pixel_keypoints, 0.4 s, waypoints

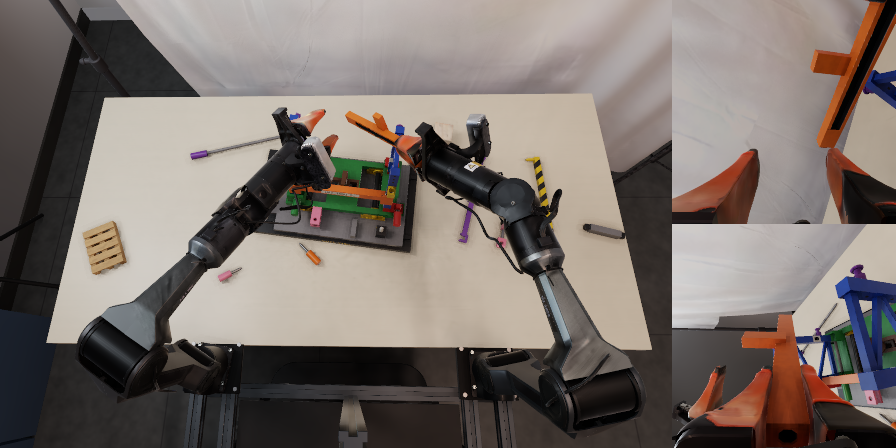R 124 -138 723, -60 -49 63, 39 51 77, 20. L -21 -173 732, 56 -70 45, 39 69 61, 45. Camera 980, -3 -33 -94

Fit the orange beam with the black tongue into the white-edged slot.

R623433480566386491570395471 L450398419506382443479335492
